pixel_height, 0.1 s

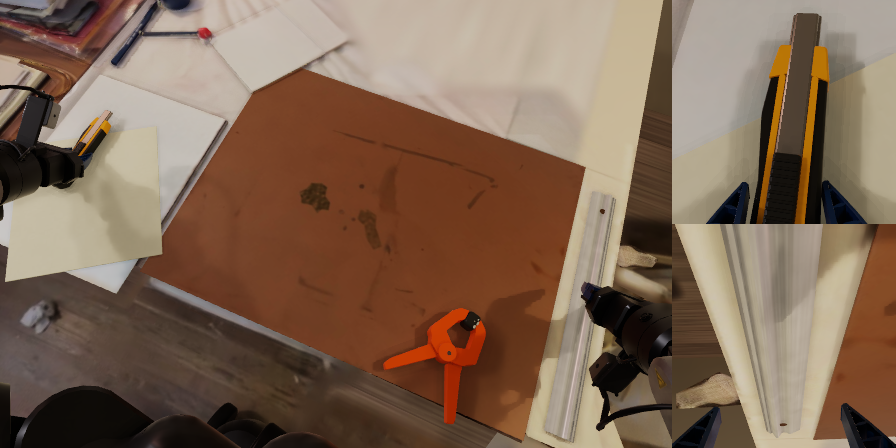R 451 670 174, 21 83 52, -92 -2 39, 63. L -481 713 452, 7 72 69, 97 11 -21, 36. Camera 744, 2 92 40, 100 -2 0

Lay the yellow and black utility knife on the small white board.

R608294074500500500501 L077155030500500500464
